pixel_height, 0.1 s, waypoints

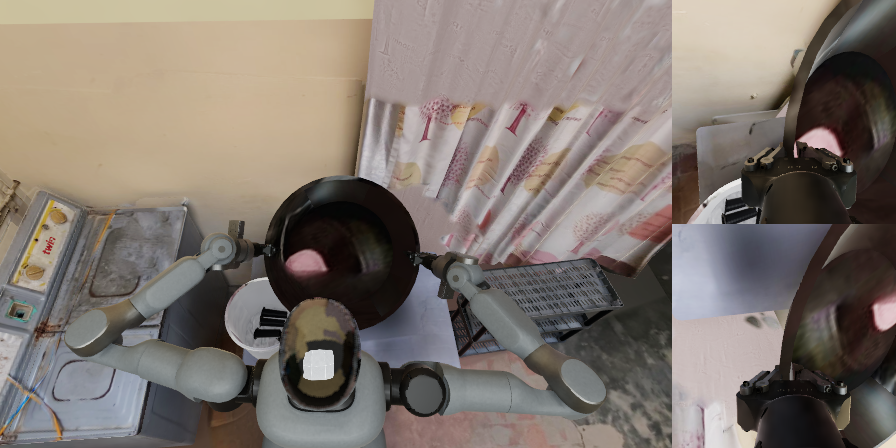R 272 1141 658, -39 66 64, -92 -35 -19, 13. L -180 1144 667, 44 77 46, 90 -36 -25, 12. Camera 1560, 2 83 56, 100 -2 0

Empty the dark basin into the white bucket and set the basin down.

R413259398492504501487 L286252393493505501488
